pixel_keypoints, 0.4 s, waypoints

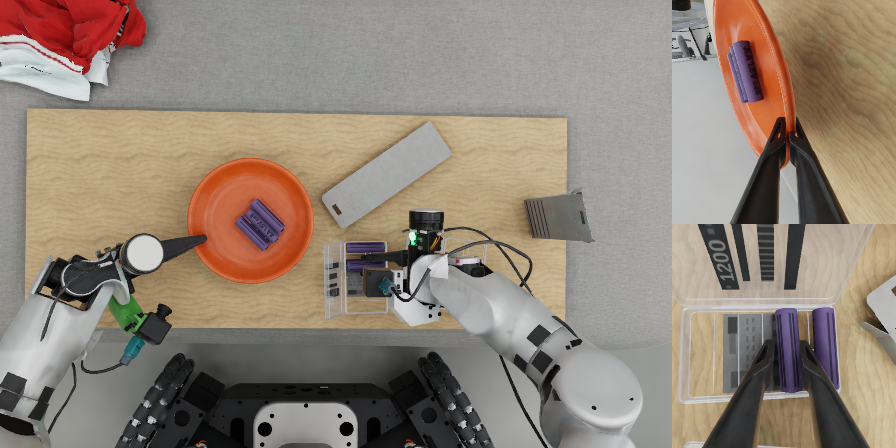R 41 55 809, -70 -7 71, 2 -100 -9, 18. L -169 26 751, 76 -27 59, -55 21 81, 4. Camera 830, 4 0 -100

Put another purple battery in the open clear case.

R612585465533584468534545469 L263581500358534497363530502
